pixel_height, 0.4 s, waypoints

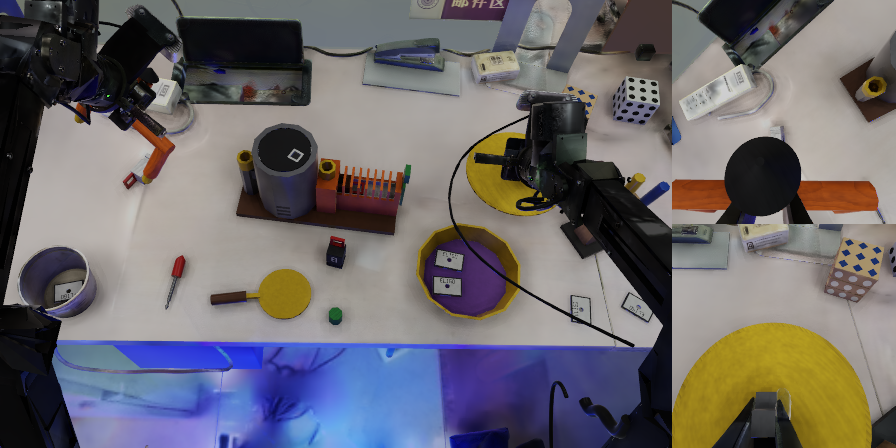R 294 720 504, 10 73 68, 99 -1 -13, 12. L -255 590 501, 8 85 52, 75 29 -59, 19. Camera 840, 1 88 47, 100 -1 0

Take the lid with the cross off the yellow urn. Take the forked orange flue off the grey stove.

R504157098504501500488 L086125202476525526481
